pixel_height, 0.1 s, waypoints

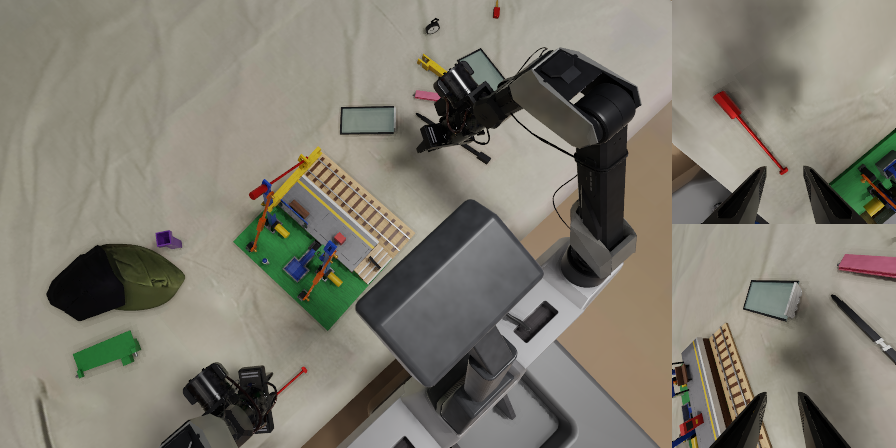R 194 958 369, -42 91 -6, 86 42 29, 26. L -130 982 -118, 21 95 22, -16 -19 97, 33. Camera 1060, 0 98 21, 100 0 0

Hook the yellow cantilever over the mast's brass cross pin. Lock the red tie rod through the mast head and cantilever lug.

R438137093508498500501 L261395069502487486501
